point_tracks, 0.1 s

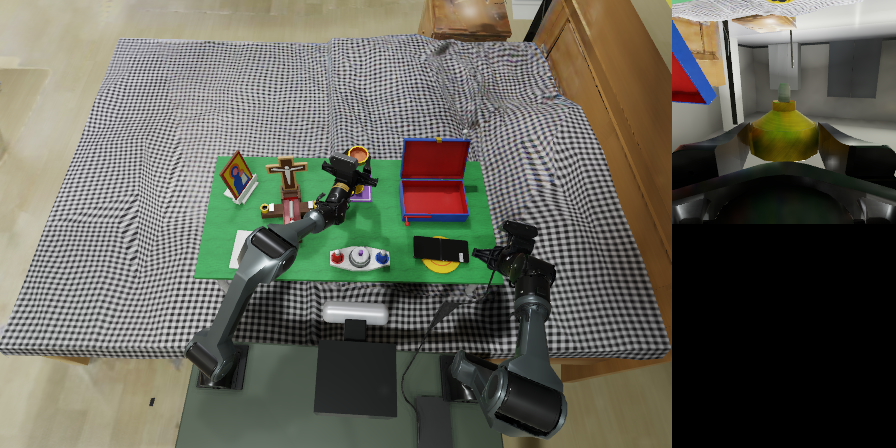R 408 84 972, 16 -3 99, -95 -29 14, 25. L 64 -196 1148, 35 -77 54, -93 -33 14, 60. Camera 1347, 2 -47 -88
0: (515.0, 264.7, 0.854)
1: (509.9, 260.8, 0.969)
2: (491.6, 255.3, 0.975)
10: (343.9, 186.3, 1.083)
11: (345.0, 152.9, 1.154)
12: (370.8, 161.3, 1.143)

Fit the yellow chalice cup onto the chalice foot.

0: (515.0, 264.8, 0.854)
1: (509.9, 260.9, 0.969)
2: (491.7, 255.3, 0.975)
10: (344.1, 188.2, 1.092)
11: (346.0, 155.5, 1.163)
12: (369.8, 163.2, 1.152)
